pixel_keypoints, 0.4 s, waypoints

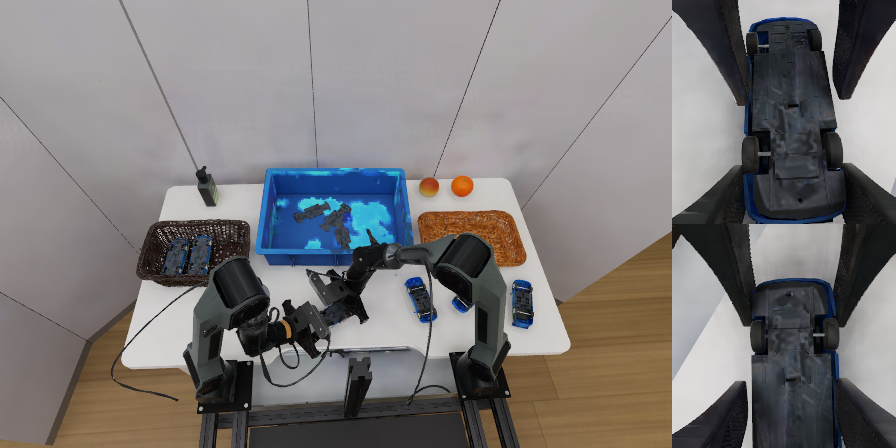R 3 234 1004, -34 70 63, -55 -69 47, 48. L -46 268 1002, 61 6 79, 52 72 -46, 49. Camera 1018, 0 -55 -84

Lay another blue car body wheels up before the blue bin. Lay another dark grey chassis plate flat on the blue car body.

R517587491509645489492609496 L452659499491668496475629503
